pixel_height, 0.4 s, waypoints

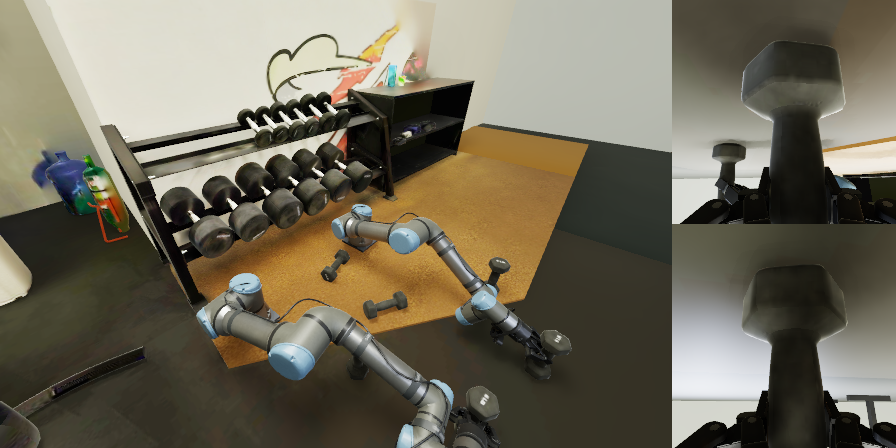R 779 976 582, 74 51 -43, 50 0 86, 40. L 430 973 393, 50 50 70, -81 -1 59, 39. Camera 1029, 0 55 83, 100 0 0

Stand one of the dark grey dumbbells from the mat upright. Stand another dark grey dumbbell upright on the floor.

R549356059499499498460 L476413057500500499461
